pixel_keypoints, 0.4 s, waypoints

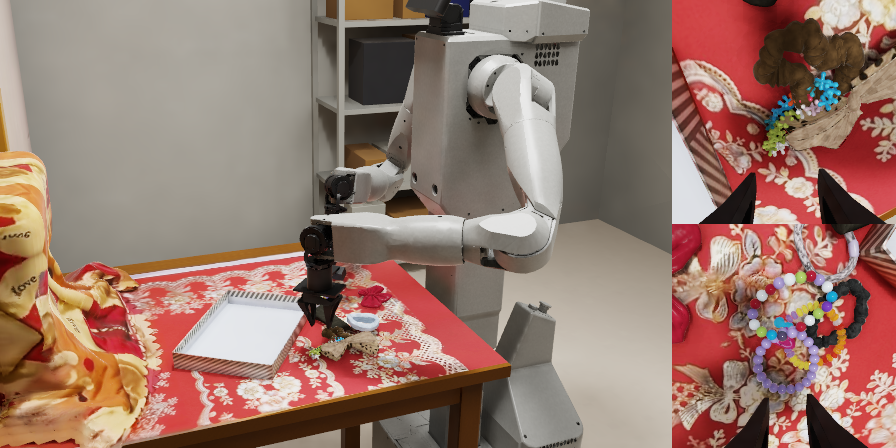R -19 106 2004, -12 98 13, -92 -6 -38, 23. L -34 225 1693, 2 94 35, 92 12 -38, 37. Camera 875, 0 -94 -34

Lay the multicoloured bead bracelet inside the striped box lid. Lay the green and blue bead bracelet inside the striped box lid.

R501502484507566493491569488 L481574497491652492470640501
